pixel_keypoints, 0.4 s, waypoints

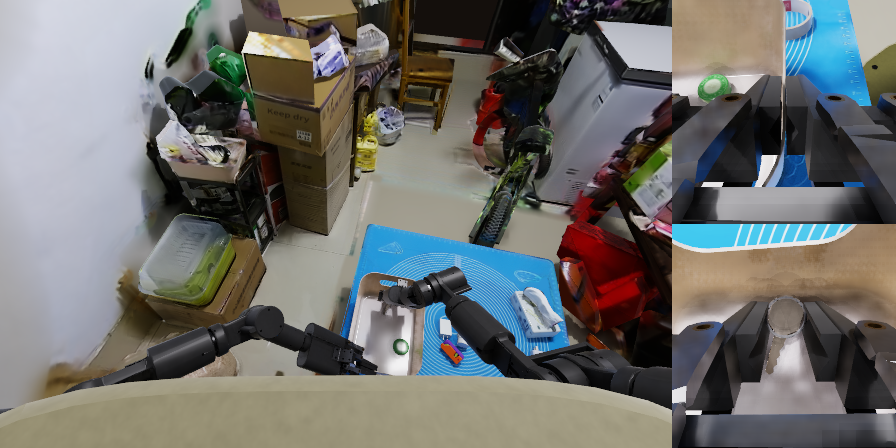R 177 243 1013, -3 28 96, 97 25 -5, 23. L 85 368 807, 77 49 42, -22 81 -54, 3. Base. Camera 969, 0 -64 -77

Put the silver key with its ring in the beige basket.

R563610502546609502564617501 L497694500533721503534712497 B499500500
